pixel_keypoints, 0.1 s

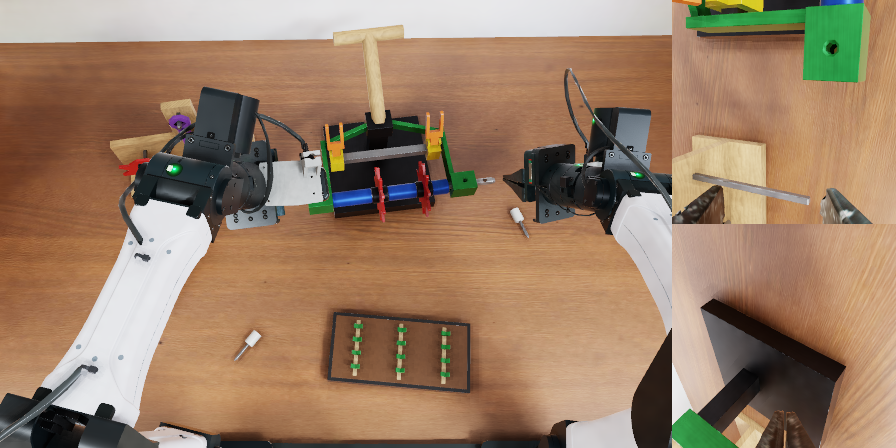R 265 -69 839, -40 -17 90, 9 97 23, 0. L -88 -53 761, 24 -7 97, 13 99 4, 37. Camera 881, -2 -37 -93

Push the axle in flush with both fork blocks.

R734444500670422500671442499 L400443500439476500433409500
